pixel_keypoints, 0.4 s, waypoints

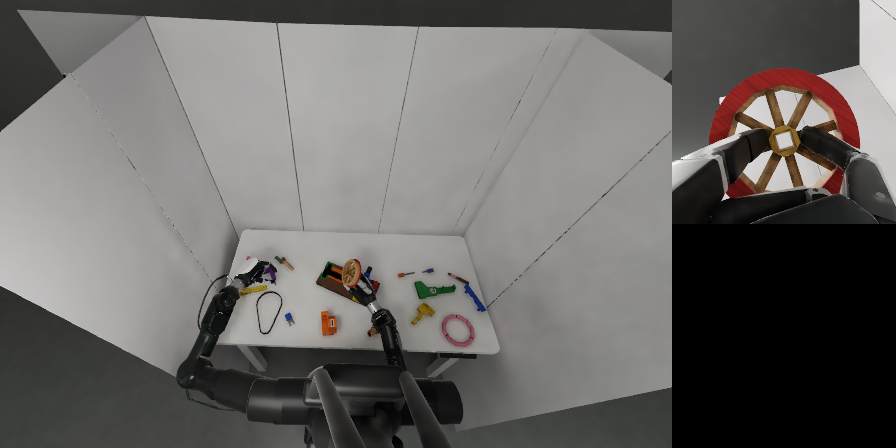R 66 191 1087, -50 -60 -62, -20 -62 76, 22, tips -8 128 176, -6 171 176, -9 119 109, -35 125 113, -59 129 105. L -262 217 1172, 70 41 58, 13 -88 47, 31, tips 8 123 181, 8 177 179, 12 121 112, 39 124 115, 64 129 106. Camera 1200, 1 -64 -77

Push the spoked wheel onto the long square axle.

R531593498519575506518569491t500500500m500500500r500500500 L413563500439567502437588497t500501500i500500500
